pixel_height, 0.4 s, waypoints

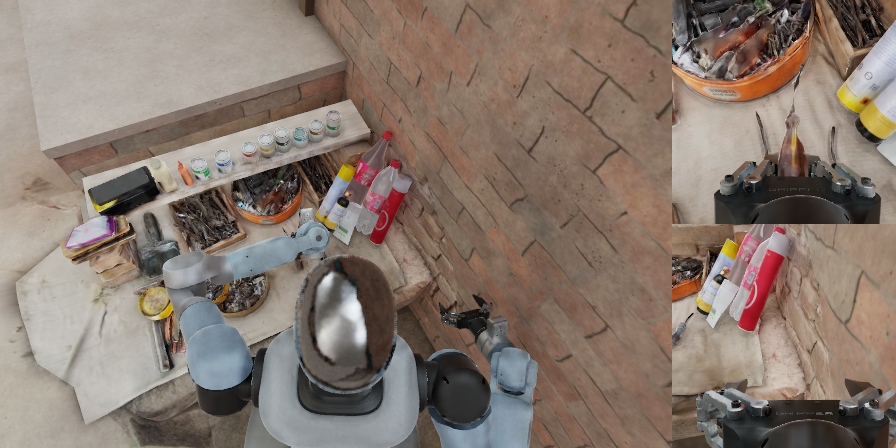R 376 1139 419, -17 59 79, 97 -3 23, 104. L -94 1287 701, -17 86 49, 98 9 19, 27. Camera 1375, 2 86 51, 100 -2 0

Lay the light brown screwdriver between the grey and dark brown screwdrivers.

L310253038501485489473
